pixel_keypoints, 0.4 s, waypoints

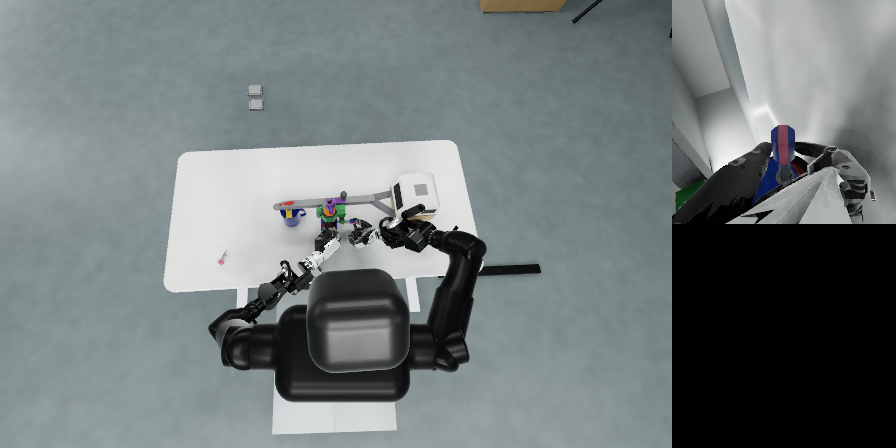R 70 -8 1246, -48 -60 64, -3 74 68, 19, tips -17 122 198, -18 161 214, -29 117 165, -49 121 160, -70 124 156. L -27 28 1228, -2 -63 78, 100 -4 0, 24, tips 19 108 206, 21 162 209, 30 114 158, 51 119 153, 72 125 149. Camera 1207, 1 -35 -94

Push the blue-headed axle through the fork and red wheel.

R532527499515494504515499494t500499500i500500500 L493544500496511500490511500t500500500i500500500m500500500
